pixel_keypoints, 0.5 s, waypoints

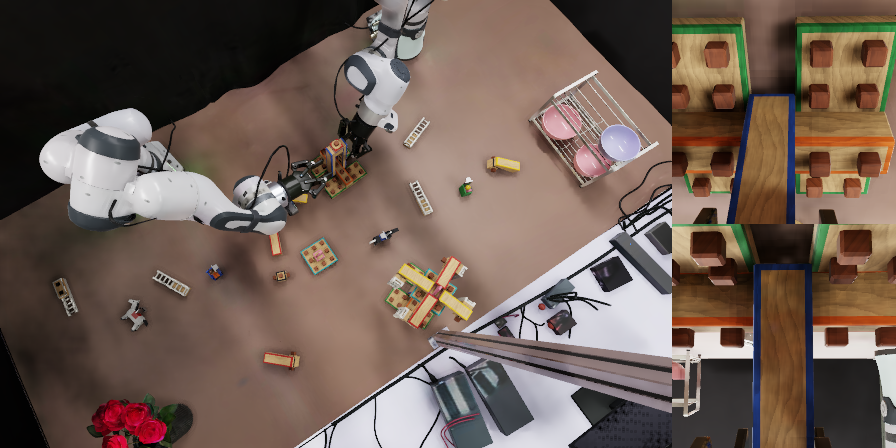R -38 -184 1286, 78 -50 37, -59 -78 20, 48. L 30 -241 1290, -40 49 78, 59 79 -19, 49. Camera 1329, 0 -23 -97

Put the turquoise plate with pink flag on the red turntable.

R444470465481460477467433478 L535347479520393480511371477
